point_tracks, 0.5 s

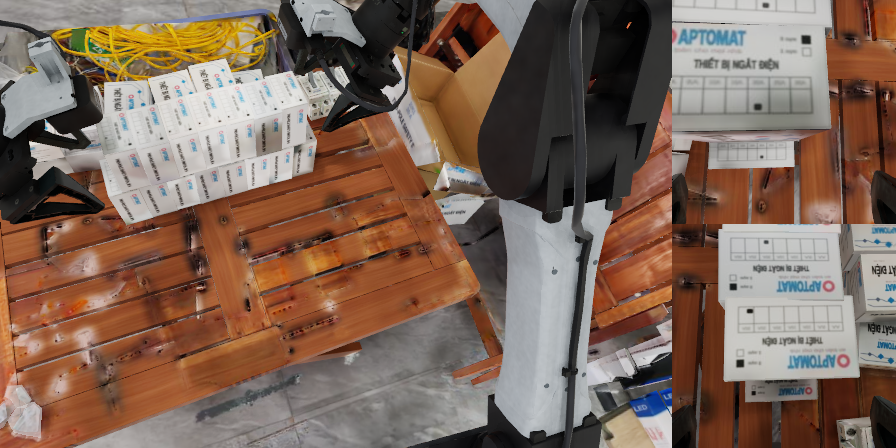R -22 -157 571, -63 53 57, -39 -85 35, 89. L -271 -57 507, 46 25 85, 39 80 -45, 89. Camera 568, 12 -46 -88
0: (387.2, 16.7, 0.503)
1: (335.9, 128.9, 0.552)
2: (301.6, 61.0, 0.590)
10: (-45.5, 121.2, 0.404)
11: (90.8, 210.8, 0.482)
12: (75.3, 133.7, 0.531)

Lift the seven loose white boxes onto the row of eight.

0: (431.1, 1.4, 0.490)
1: (372.7, 116.3, 0.543)
2: (335.8, 44.4, 0.577)
10: (-128.4, 101.4, 0.356)
11: (38.7, 201.4, 0.440)
12: (24.8, 112.0, 0.482)
